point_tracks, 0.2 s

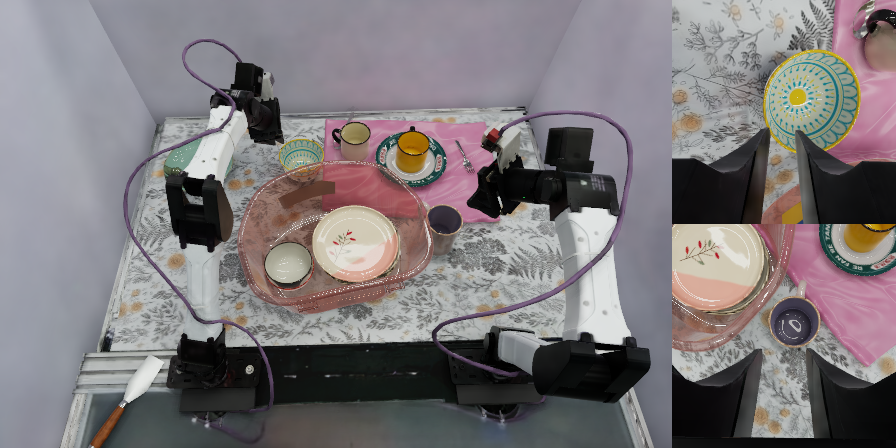R 277 -58 842, -57 -17 80, 70 -62 36, 33. L -152 -221 1105, 23 -6 97, 97 -12 -23, 20. Camera 982, -2 -51 -86
0: (534.6, 202.4, 0.746)
1: (469.0, 202.4, 0.832)
2: (484.7, 186.3, 0.852)
10: (258.0, 131.2, 0.989)
11: (284.1, 136.9, 1.101)
12: (269.6, 139.5, 1.110)

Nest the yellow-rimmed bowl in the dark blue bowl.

0: (534.6, 202.4, 0.746)
1: (468.9, 202.5, 0.832)
2: (484.9, 186.2, 0.852)
10: (256.8, 133.2, 1.005)
11: (280.9, 138.7, 1.118)
12: (266.1, 141.2, 1.126)
